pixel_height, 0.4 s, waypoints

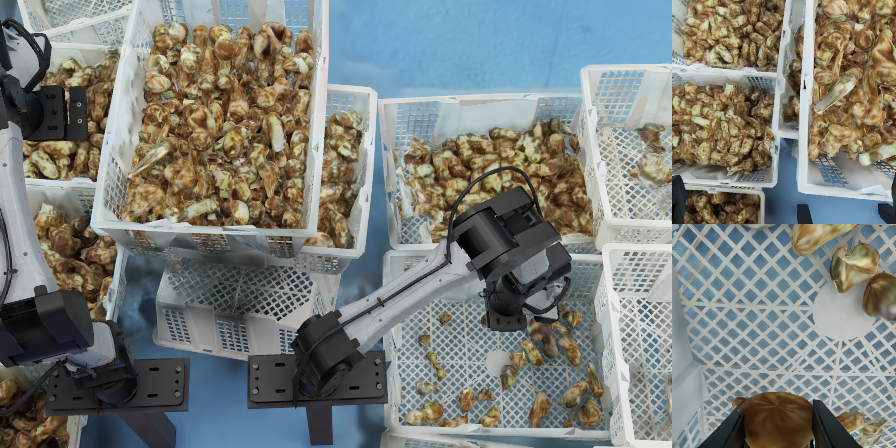R 308 1510 547, -1 100 -1, 2 -1 -100, 30. L -385 925 613, -3 87 49, 100 1 5, 98. Camera 1627, 0 90 44, 100 0 0

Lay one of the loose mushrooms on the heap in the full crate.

R501280198506472494497 L043119702
